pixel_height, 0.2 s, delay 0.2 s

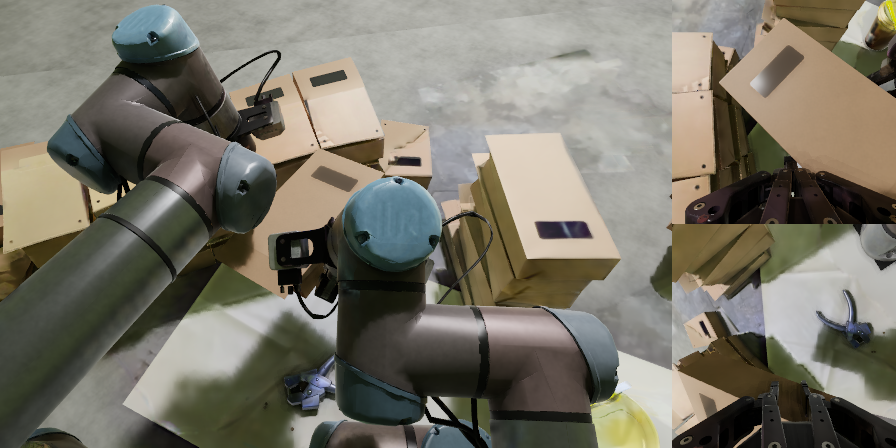R 0 556 340, -16 88 44, -43 34 -84, 30. L -120 554 442, 23 97 6, 18 2 -98, 1. Camera 871, 0 81 58, 100 0 0

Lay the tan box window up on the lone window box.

R360218359499493500501 L278168362499493500499
